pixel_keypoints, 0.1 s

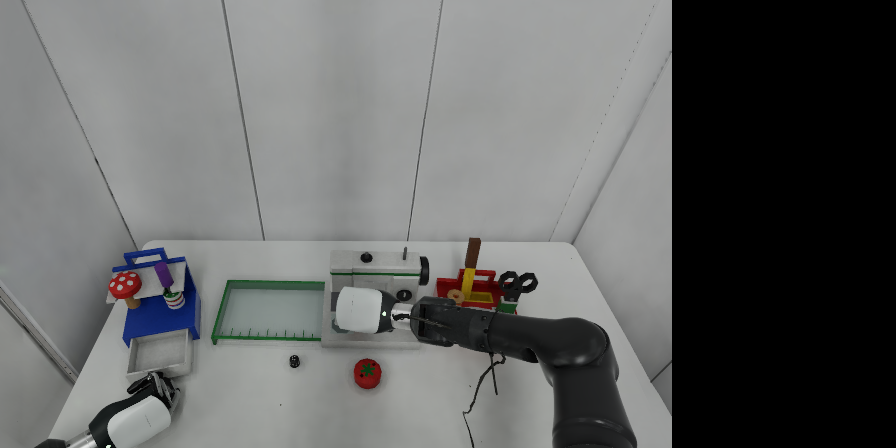R 47 215 927, 1 53 85, -100 -2 2, 13, tips -57 136 171, -52 172 165, -41 122 106, -59 127 97, -85 124 93. L -361 321 842, -18 -36 91, 98 -13 14, 20, tips -6 132 184, -6 172 179, 5 124 115, 24 130 113, 45 130 116. Camera 828, -1 -74 -67

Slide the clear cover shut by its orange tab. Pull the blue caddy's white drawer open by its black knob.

R523614500527644500516644500t500500500r500500500l500500500 L307810498329735497313740498i500500500
